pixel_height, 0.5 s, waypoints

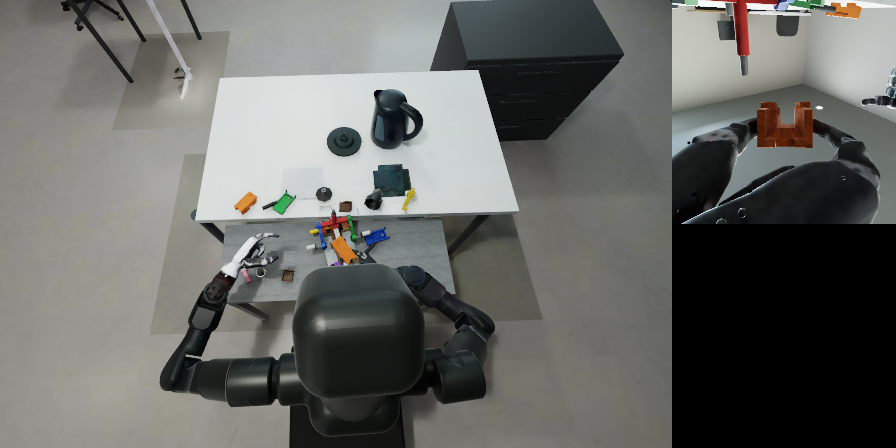R 24 974 310, -61 -9 79, -79 3 -61, 38, tips -1 95 168, -4 155 182, -10 98 117, -31 99 119, -48 100 120. L -207 926 320, 99 16 2, 1 -21 98, 58, tips -8 103 160, -6 182 167, 8 110 110, 33 113 109, 41 114 111. Camera 1092, -1 92 40, 100 2 0

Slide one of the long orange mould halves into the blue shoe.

R346255125503498501462t500500500i500500500 L294237170493531506506t500500500i500499500
